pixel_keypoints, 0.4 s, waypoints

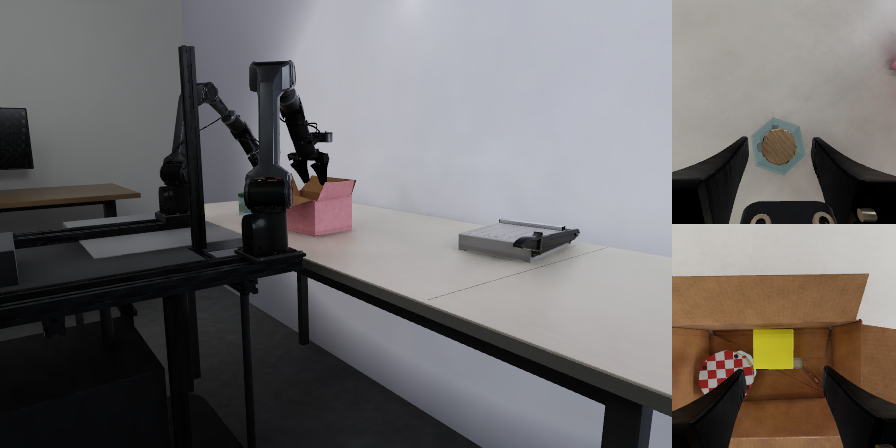R -64 -135 1388, 26 88 40, 69 13 -72, 72. L -242 -152 1763, 51 86 8, -13 17 -98, 59. Camera 271, -1 -98 -18

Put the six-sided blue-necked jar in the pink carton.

R467376500468431502490434498 L422403499435446497441442503
